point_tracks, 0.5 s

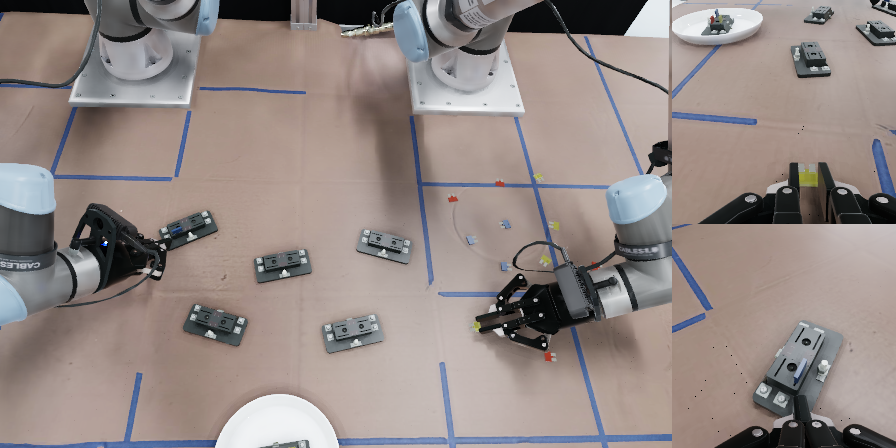R -305 36 859, 37 -18 91, 83 51 -24, 0. L 253 169 817, -89 32 34, -13 -87 48, 16. Camera 798, 6 -50 -86
0: (111.1, 260.9, 0.749)
1: (160.5, 241.4, 0.861)
2: (168.9, 247.2, 0.856)
10: (559.1, 305.2, 0.777)
11: (482.3, 313.7, 0.826)
12: (488.3, 334.3, 0.808)

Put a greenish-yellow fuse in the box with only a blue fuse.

0: (111.0, 260.9, 0.749)
1: (160.4, 241.3, 0.861)
2: (168.9, 247.3, 0.856)
10: (563.3, 314.3, 0.715)
11: (487.3, 312.1, 0.798)
12: (486.7, 324.0, 0.789)
